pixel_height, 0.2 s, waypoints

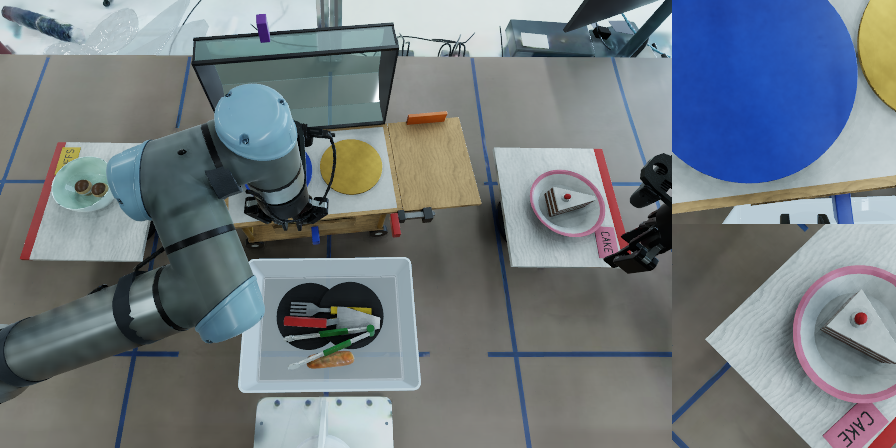R 486 599 179, 0 100 0, 72 0 70, 56. L -78 615 233, 0 100 2, 100 0 -2, 22. Camera 811, 0 94 35, 100 0 0

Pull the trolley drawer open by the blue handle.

R622249211500500500501 L314226202498486500499
